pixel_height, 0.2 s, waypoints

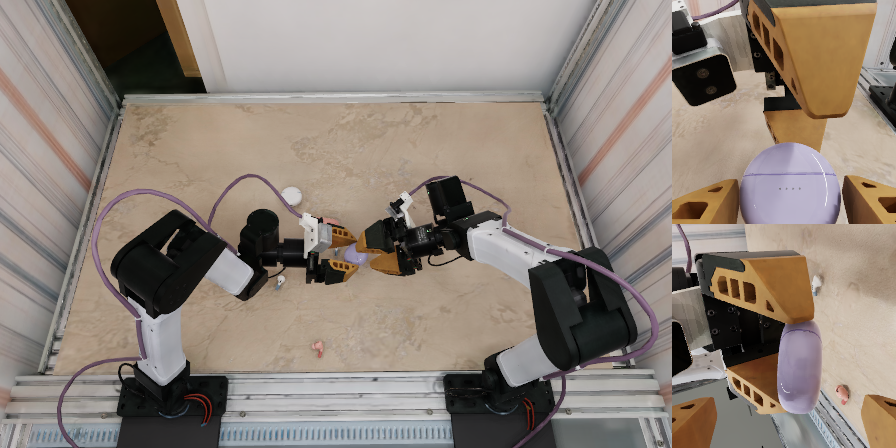R 56 829 399, -91 40 -9, 40 92 -3, 71. L 24 844 410, 99 10 2, 2 -6 -100, 49. Camera 962, -1 87 49, 100 1 0

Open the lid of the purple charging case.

R360251126507507500501 L352250131506499494457
